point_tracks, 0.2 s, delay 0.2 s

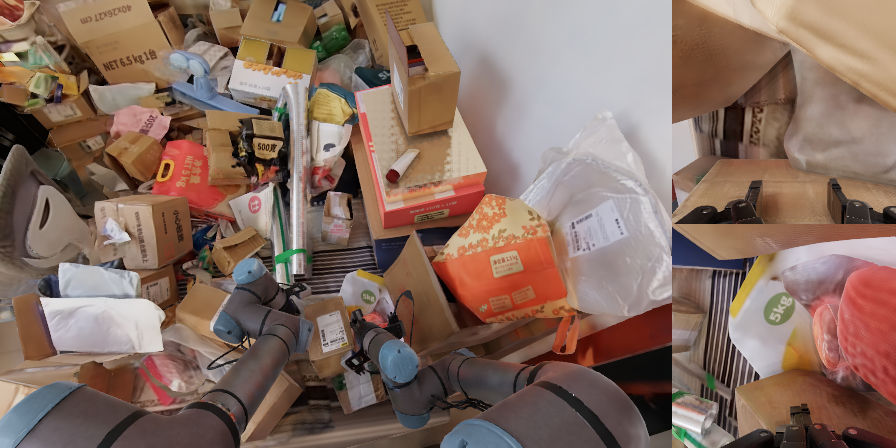R 53 304 970, -28 4 96, 27 96 4, 1. L -97 336 974, 40 71 57, -17 -56 81, 55. Camera 1115, 0 -56 -83
0: (368.5, 336.5, 0.854)
1: (352.6, 321.4, 0.969)
2: (354.5, 327.9, 0.970)
10: (284.4, 312.8, 0.905)
11: (302.9, 324.8, 1.004)
12: (305.1, 345.4, 0.943)

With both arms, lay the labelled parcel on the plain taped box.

0: (371.7, 331.8, 0.810)
1: (353.3, 315.9, 0.924)
2: (355.3, 322.6, 0.925)
10: (283.5, 308.3, 0.852)
11: (302.2, 320.4, 0.954)
12: (305.4, 342.1, 0.894)
